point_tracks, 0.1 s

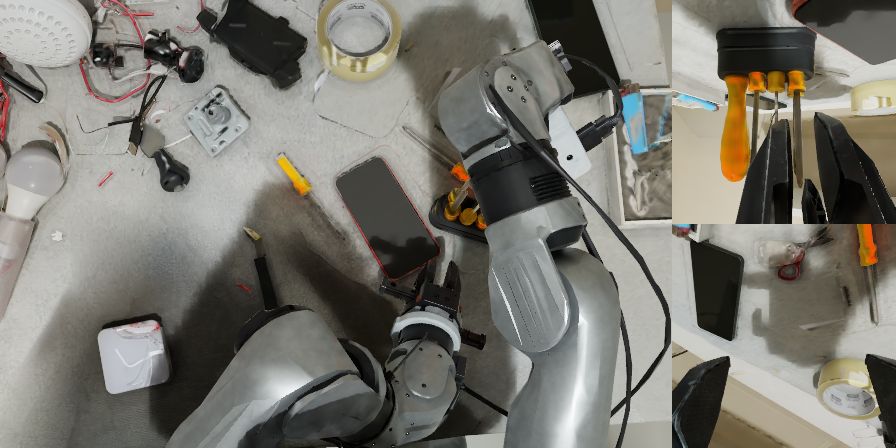R 170 -124 692, 18 -13 98, -83 51 22, 74. L 110 45 732, 24 -58 78, -95 -32 5, 11. Camera 832, 0 -18 -98
0: (518.1, 90.7, 0.575)
1: (551.5, 71.0, 0.682)
2: (467.3, 123.5, 0.702)
10: (425.6, 350.1, 0.639)
11: (427.5, 262.4, 0.733)
12: (456.0, 272.1, 0.731)

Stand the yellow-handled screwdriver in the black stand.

0: (518.2, 90.6, 0.575)
1: (551.8, 70.9, 0.682)
2: (467.3, 123.5, 0.702)
10: (422.3, 356.4, 0.636)
11: (423.3, 267.6, 0.731)
12: (451.9, 276.8, 0.729)
